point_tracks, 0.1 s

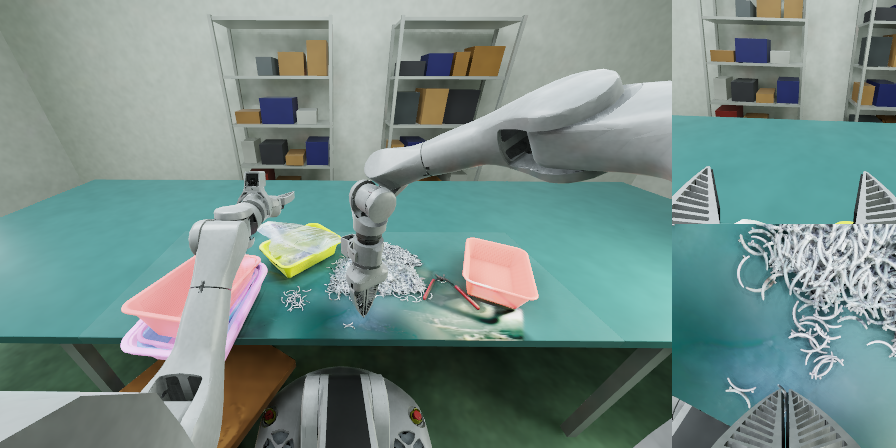R 74 239 682, 0 87 50, 87 -25 43, 2. L -207 -97 817, -1 -30 95, 100 0 1, 118. Base. Camera 586, 0 -87 -50
0: (365.1, 277.6, 0.623)
1: (359.4, 312.1, 0.677)
2: (366.0, 308.9, 0.687)
10: (263.6, 202.8, 0.702)
11: (294.4, 194.8, 0.817)
12: (252.6, 194.9, 0.816)
base: (0.000, 0.000, 0.000)

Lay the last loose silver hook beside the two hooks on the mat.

0: (361.4, 279.7, 0.618)
1: (356.3, 314.1, 0.673)
2: (362.2, 311.1, 0.682)
